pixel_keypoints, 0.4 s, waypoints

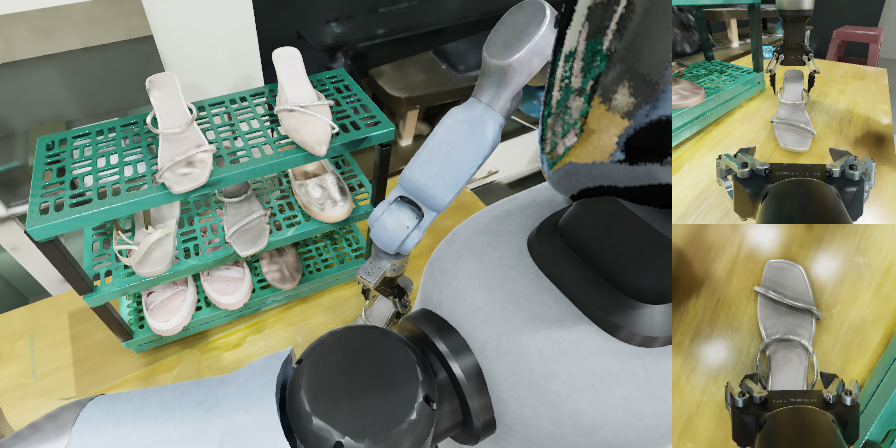R 107 201 947, 0 66 75, -78 -47 41, 83. L -39 306 806, 55 -18 82, 78 47 -42, 99. Camera 887, 0 -66 -75

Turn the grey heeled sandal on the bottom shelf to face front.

R563548476573620467534582471 L441778500505757499458699502
